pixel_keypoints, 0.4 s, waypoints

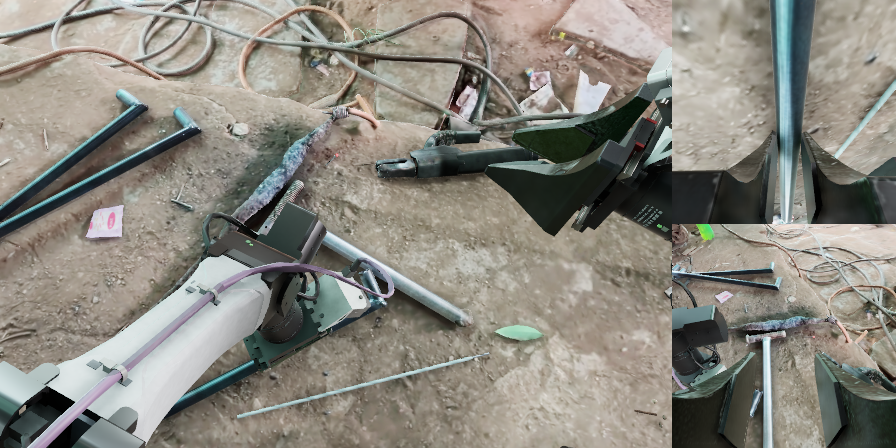R 165 -65 450, -80 -53 28, 60 -69 42, 47. L -87 177 665, 14 49 86, 45 74 -50, 19. Camera 696, 0 -39 -92

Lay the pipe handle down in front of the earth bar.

R804496500660432498694360502 L408662495434719497428700484
